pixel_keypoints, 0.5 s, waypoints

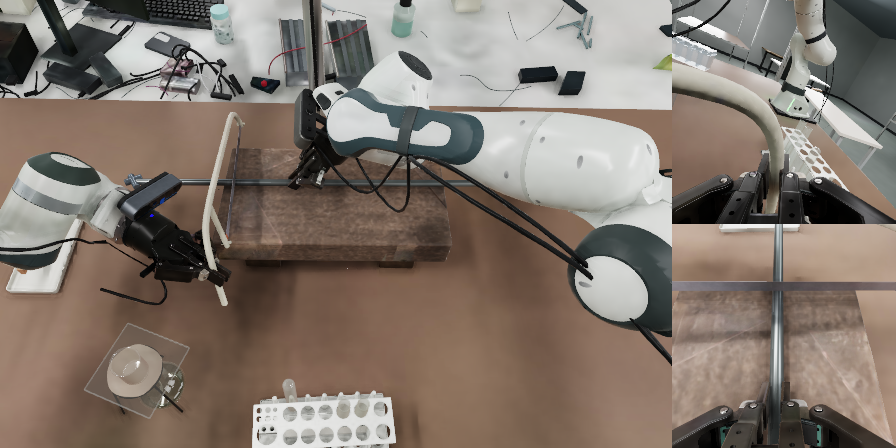R -82 -89 998, -59 45 67, -1 -83 55, 14. L -194 86 812, 86 50 -11, -36 44 -82, 12. Camera 932, 2 -55 -83

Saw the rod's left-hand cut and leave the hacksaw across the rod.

R494386500460441504460429496 L336464561387517569394510556
